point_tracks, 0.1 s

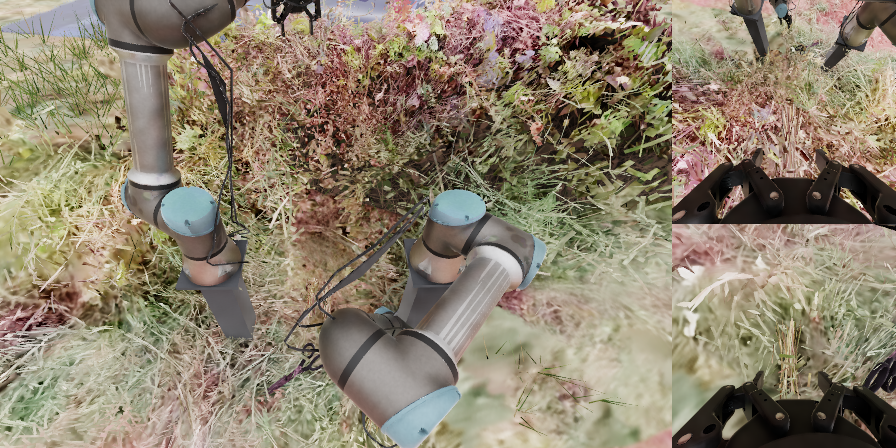R 138 545 1045, -14 51 85, -91 -40 9, 87. L -120 -591 1048, -2 68 73, -96 20 -21, 84. Camera 1437, 1 -68 -74
0: (391.2, 396.0, 0.943)
1: (396.3, 406.4, 1.040)
2: (364.6, 391.2, 1.050)
10: (294.7, -10.6, 0.960)
11: (281.0, 36.6, 1.037)
12: (313.8, 33.7, 1.059)

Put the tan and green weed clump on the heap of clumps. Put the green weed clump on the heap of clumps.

0: (387.1, 401.2, 0.945)
1: (391.5, 410.0, 1.044)
2: (362.5, 395.2, 1.053)
10: (294.1, -6.5, 0.967)
11: (282.5, 40.0, 1.045)
12: (311.2, 37.3, 1.065)
